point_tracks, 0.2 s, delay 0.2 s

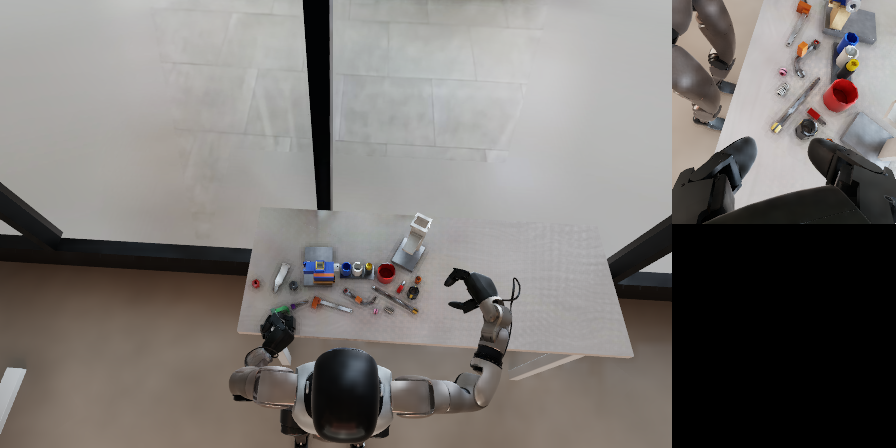R 314 191 1112, -64 33 69, -13 -93 33, 41, tips -13 58 129, -14 108 127, -47 42 59. L -188 281 1247, -34 -66 67, 94 -30 18, 17, tips 5 72 123, 6 95 129, 45 42 56. Camera 1254, 1 -48 -88
0: (490.0, 283.4, 1.029)
1: (453.0, 304.7, 1.102)
2: (448.0, 282.6, 1.122)
3: (-0.013, 0.058, 0.129)
4: (-0.014, 0.108, 0.127)
5: (-0.047, 0.042, 0.059)
10: (284.7, 349.1, 1.166)
11: (280.5, 313.3, 1.250)
12: (269.1, 317.3, 1.243)
13: (0.005, 0.072, 0.123)
14: (0.006, 0.095, 0.129)
15: (0.045, 0.042, 0.056)

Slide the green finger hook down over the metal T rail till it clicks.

0: (489.9, 283.4, 1.029)
1: (452.8, 304.3, 1.102)
2: (448.1, 283.0, 1.122)
4: (-0.015, 0.108, 0.127)
10: (285.3, 351.3, 1.154)
11: (282.3, 314.5, 1.239)
12: (268.3, 319.5, 1.231)
